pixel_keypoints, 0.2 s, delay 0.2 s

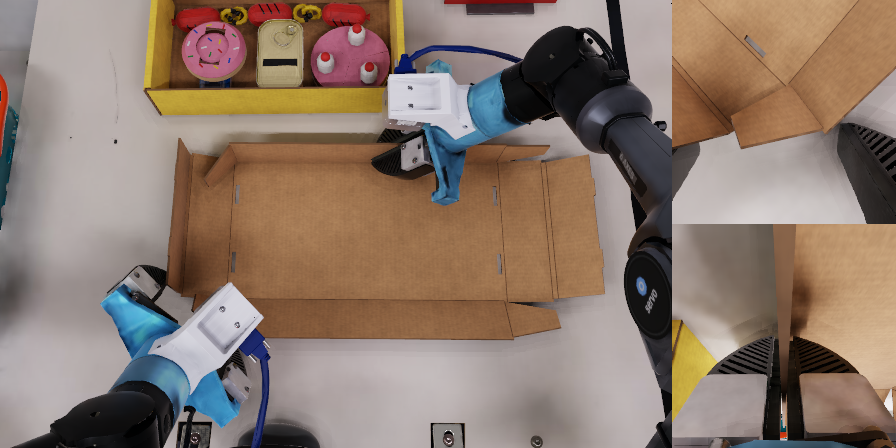R 59 -82 716, -62 23 75, -1 95 -30, 2. L -156 104 645, 0 -22 98, 63 76 17, 95. Camera 834, -1 -27 -96

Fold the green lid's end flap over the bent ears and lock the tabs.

R623342501547385500548405502 L340650496405654495328538502
